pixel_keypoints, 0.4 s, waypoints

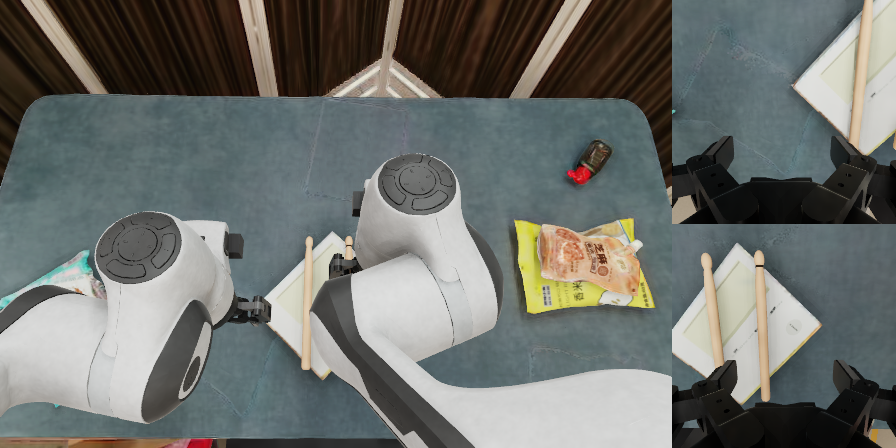R 62 90 702, -3 39 92, 100 2 2, 85. L -166 142 683, 0 38 93, 100 1 0, 85. Camera 858, 1 -37 -93

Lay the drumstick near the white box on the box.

R594545453544582462611582461 L370614500426641500354640500
